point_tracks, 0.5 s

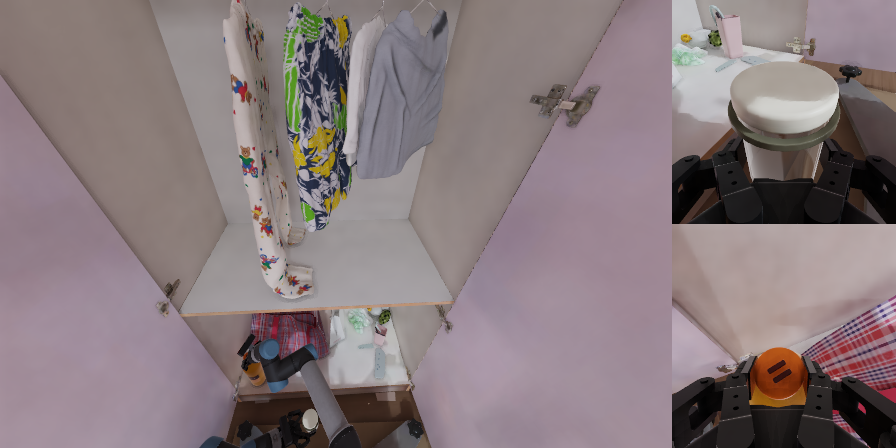R -436 660 1092, -58 51 64, 34 -56 76, 38. L -118 912 1011, 79 9 60, 47 52 -71, 61. Camera 1463, 1 -80 -60
0: (256.4, 353.7, 1.016)
1: (244.2, 363.2, 1.070)
2: (251.7, 351.2, 1.114)
10: (286.0, 435.2, 0.939)
11: (313.9, 433.1, 0.982)
12: (307.0, 412.6, 1.039)

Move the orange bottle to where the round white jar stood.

0: (253.6, 363.0, 0.929)
1: (243.3, 368.3, 0.998)
2: (246.2, 363.7, 1.013)
10: (286.0, 435.2, 0.939)
11: (312.1, 427.8, 0.997)
12: (308.6, 417.4, 1.026)
